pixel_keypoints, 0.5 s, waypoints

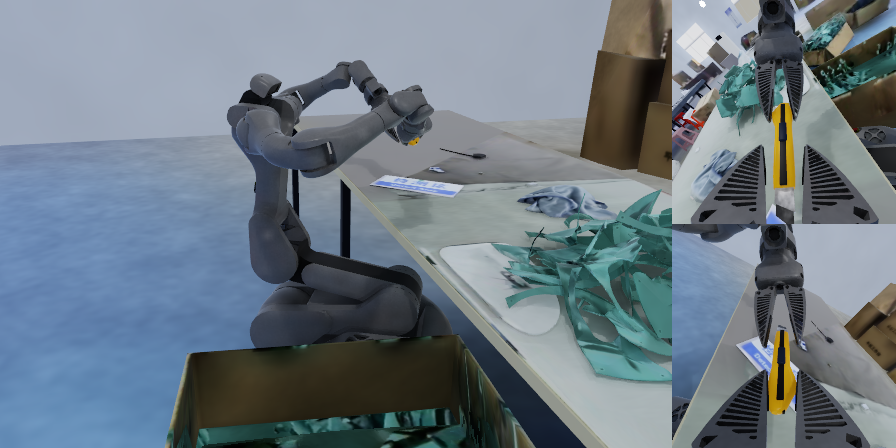R 243 -273 1885, 11 13 99, 88 -47 -3, 37. L 227 -302 1964, 42 73 -54, -84 54 7, 52. Base. Camera 619, 0 -94 -34

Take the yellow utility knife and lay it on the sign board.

R576356500573375500578370500 L551331500565368499570363500 B500500500
